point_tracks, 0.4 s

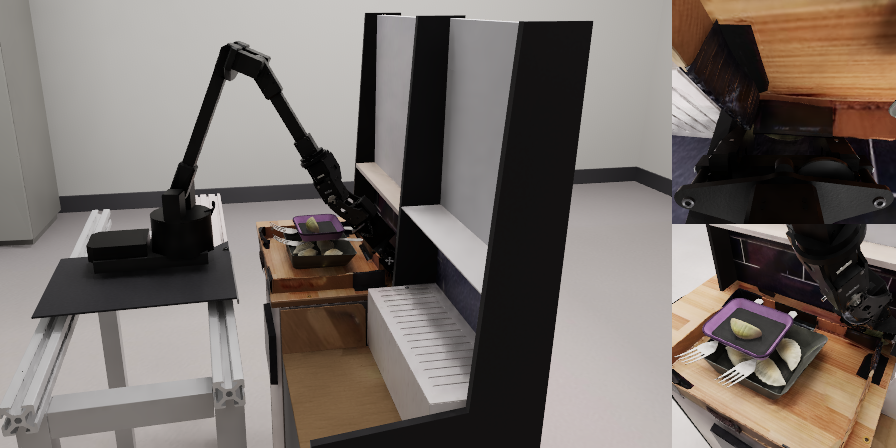R 108 75 1087, 66 74 15, -1 -20 98, 51. Camera 451, 0 -94 -33
0: (353.3, 216.2, 1.069)
1: (401.1, 273.3, 1.052)
2: (396.8, 262.3, 1.122)

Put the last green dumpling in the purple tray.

0: (353.5, 216.5, 1.068)
1: (400.9, 272.3, 1.059)
2: (397.4, 263.5, 1.114)
